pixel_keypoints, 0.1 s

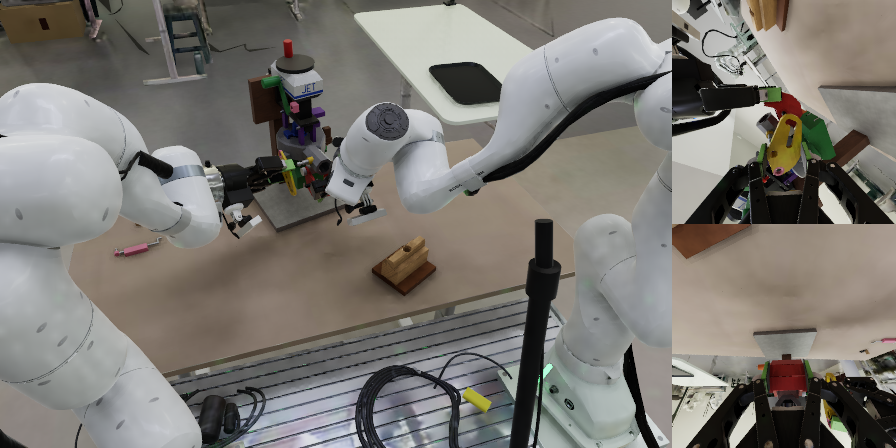R -12 -70 1100, -28 29 92, -88 30 -37, 55. L -112 -119 1083, 79 -23 57, -47 37 80, 55. Camera 834, 0 -75 -66

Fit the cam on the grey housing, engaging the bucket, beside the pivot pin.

R510424500501451493488457507 L404435503449426488455415518
